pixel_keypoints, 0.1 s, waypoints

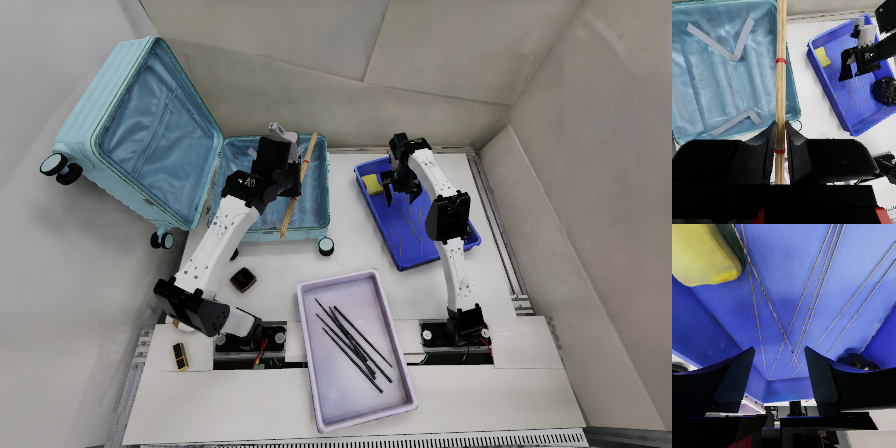R 233 -87 1088, -1 44 90, 99 -12 7, 79. L -111 -108 813, 20 -31 93, 98 10 -18, 14. Camera 946, 0 -52 -86

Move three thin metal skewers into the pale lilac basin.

R566446528547475523572472523 L444456501463441502456441499
